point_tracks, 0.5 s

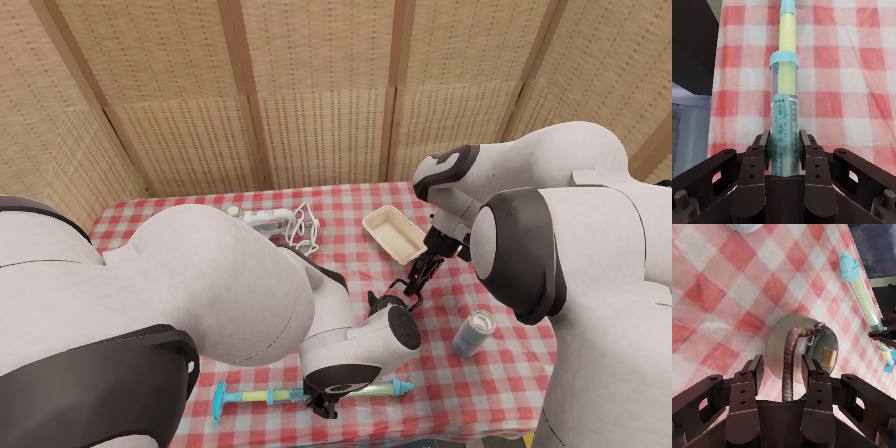R 184 151 872, -43 86 29, -56 0 -83, 36. L -49 346 758, -46 60 66, -7 -76 64, 25. Camera 834, 0 -65 -76
0: (439.8, 245.3, 0.838)
1: (418.5, 286.4, 0.895)
2: (409.4, 289.8, 0.849)
10: (339.6, 373.4, 0.679)
11: (312.0, 381.3, 0.772)
12: (312.6, 404.7, 0.743)

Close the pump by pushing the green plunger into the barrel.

0: (437.3, 244.2, 0.821)
1: (414.4, 284.6, 0.879)
2: (407.5, 288.0, 0.846)
10: (341.8, 371.4, 0.686)
11: (315.3, 373.0, 0.789)
12: (316.7, 410.2, 0.742)
